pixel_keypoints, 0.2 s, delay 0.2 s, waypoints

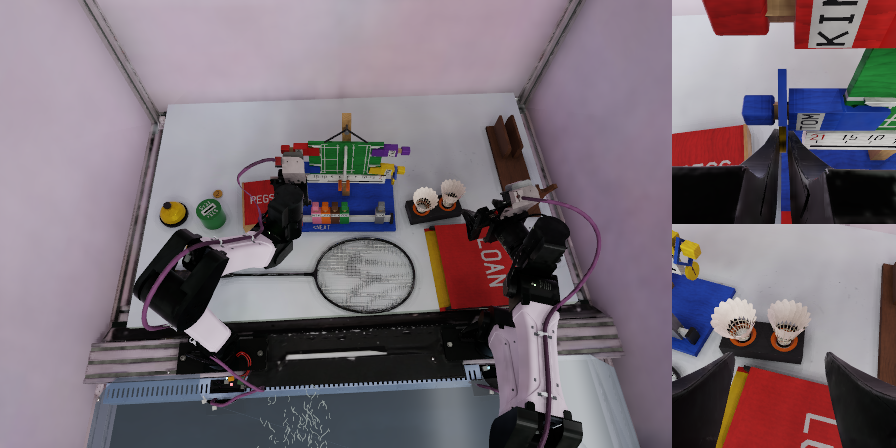R 322 -38 907, -30 -75 59, 95 -28 13, 70. L -101 -117 1002, 0 -80 60, 100 1 0, 4. Camera 978, -2 -47 -88

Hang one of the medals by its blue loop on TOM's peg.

R674538500624483500664465500 L454490503461433503454433503
